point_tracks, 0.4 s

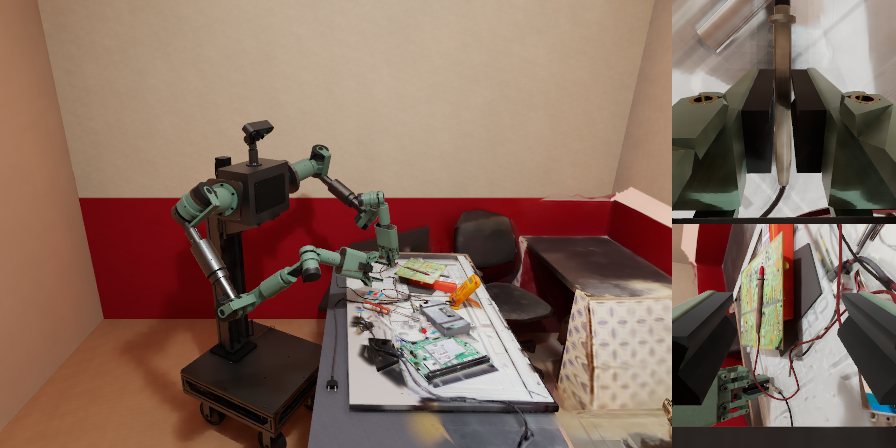R 167 174 1606, 78 25 58, -25 97 -8, 50. L 240 172 1939, 18 84 51, 76 21 -62, 8. Base. Head 0 40. Camera 874, 0 -94 -34
0: (357.0, 265.3, 1.537)
1: (384.0, 262.3, 1.609)
2: (379.3, 281.1, 1.603)
10: (387.4, 240.7, 1.878)
11: (393.2, 264.0, 1.930)
12: (387.9, 262.3, 1.948)
base: (0.000, 0.000, 0.000)
head: (0.000, 0.697)

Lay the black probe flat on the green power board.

0: (357.1, 265.2, 1.537)
1: (384.1, 262.0, 1.609)
2: (379.3, 281.2, 1.603)
10: (393.1, 225.9, 1.864)
11: (398.7, 250.0, 1.914)
12: (395.3, 248.6, 1.929)
